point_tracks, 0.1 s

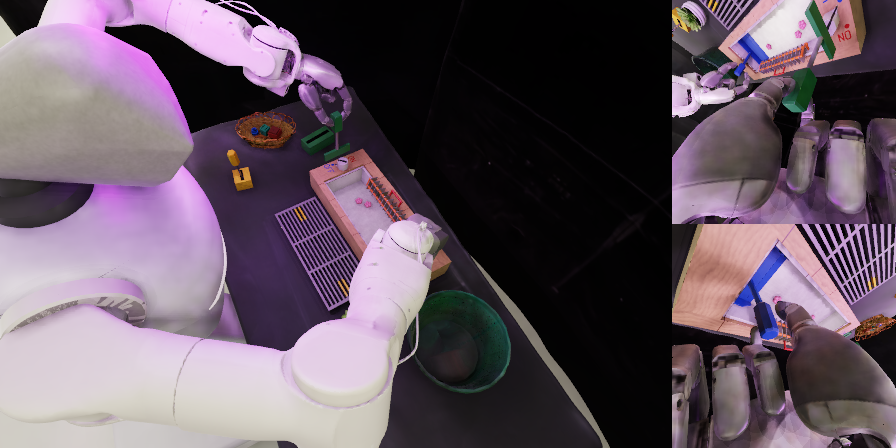R 161 48 888, -7 38 92, -88 41 -24, 34, tips -50 -74 199, -46 -116 198, -26 -77 97, -6 -79 92, 12 -86 83. L 1 -249 930, 25 75 62, 79 -53 32, 17, tips -44 83 193, -43 113 194, -27 81 94, -5 83 90, 13 89 80. Camera 891, 0 -53 -85
0: (419.5, 224.8, 0.778)
1: (415.1, 239.7, 0.895)
2: (395.7, 249.5, 0.882)
3: (-0.050, -0.074, 0.199)
4: (-0.046, -0.116, 0.198)
5: (-0.026, -0.077, 0.097)
6: (-0.006, -0.079, 0.092)
7: (0.012, -0.086, 0.083)
10: (323.0, 71.8, 0.856)
11: (342.3, 117.6, 0.936)
12: (330.1, 124.4, 0.924)
13: (-0.044, 0.083, 0.193)
14: (-0.043, 0.113, 0.194)
15: (-0.027, 0.081, 0.094)
16: (-0.005, 0.083, 0.090)
17: (0.013, 0.089, 0.080)

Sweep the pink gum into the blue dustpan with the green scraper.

0: (419.5, 224.7, 0.778)
1: (415.4, 239.4, 0.895)
2: (395.0, 249.8, 0.882)
4: (-0.046, -0.115, 0.198)
10: (331.6, 90.9, 0.846)
11: (347.3, 137.6, 0.922)
12: (340.6, 141.2, 0.916)
14: (-0.043, 0.112, 0.194)
